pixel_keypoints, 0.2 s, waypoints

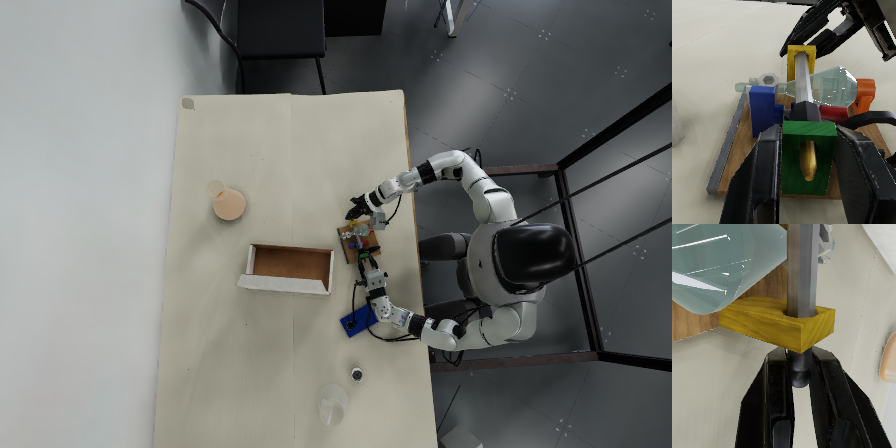R 43 -21 1153, -70 49 52, -61 -3 -79, 9. L 86 100 1115, -28 -90 34, 96 -27 6, 24. Camera 1143, 0 -25 -97

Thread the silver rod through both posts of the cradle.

R542461500515491497512491504 L540605500533547500523551500
